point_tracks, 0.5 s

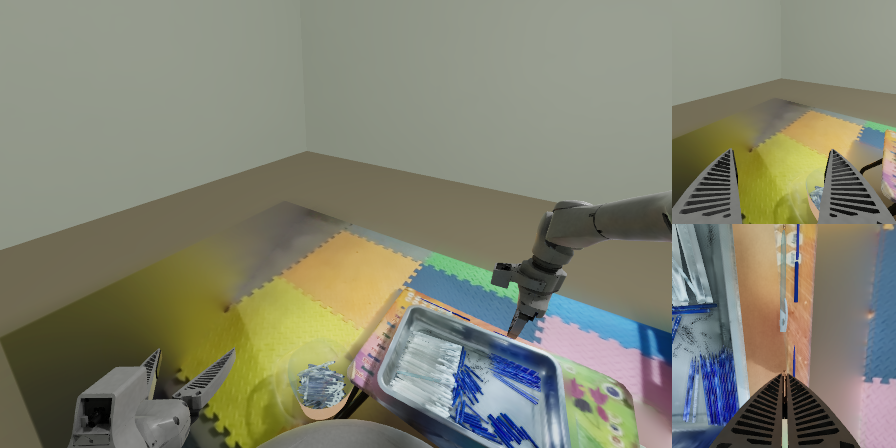R 494 306 758, 0 87 49, 57 -40 72, 2. L -250 235 481, -3 -16 99, 100 0 3, 119. Base. Camera 677, 1 -87 -50
0: (527.3, 301.9, 0.699)
1: (512.2, 336.0, 0.750)
2: (513.0, 330.6, 0.766)
10: (152.2, 413.8, 0.363)
11: (234.7, 355.8, 0.484)
12: (155.1, 356.9, 0.479)
base: (0.000, 0.000, 0.000)

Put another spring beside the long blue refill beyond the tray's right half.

0: (525.6, 305.1, 0.705)
1: (510.8, 338.6, 0.756)
2: (511.6, 333.7, 0.771)
10: (152.2, 413.7, 0.363)
11: (234.7, 355.7, 0.484)
12: (155.1, 356.9, 0.479)
